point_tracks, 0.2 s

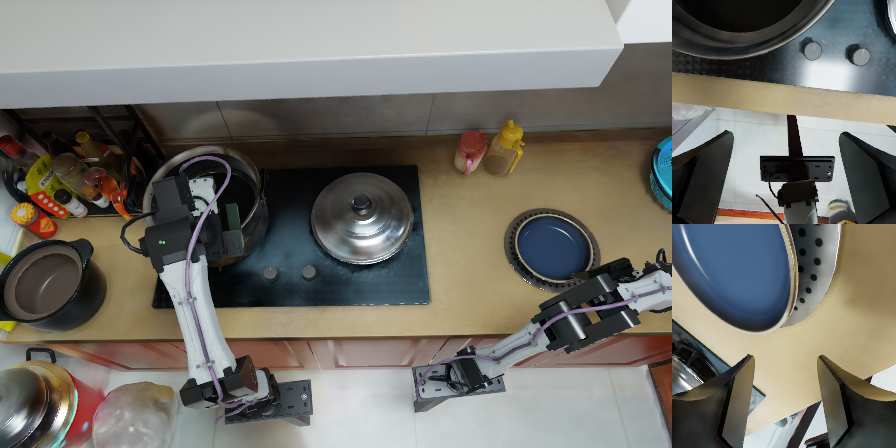R 598 149 1080, -9 -8 99, 33 94 10, 52. L -247 52 914, 0 -3 100, 99 -13 0, 87. Camera 1152, -5 -45 -89
0: (616.6, 297.1, 0.960)
1: (577.1, 271.6, 1.076)
2: (585.2, 298.8, 1.083)
10: (198.6, 255.1, 0.794)
11: (242.2, 245.8, 0.913)
12: (190.8, 252.4, 0.914)

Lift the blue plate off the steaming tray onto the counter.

0: (619.8, 298.4, 0.964)
1: (580.3, 271.1, 1.077)
2: (586.0, 298.5, 1.087)
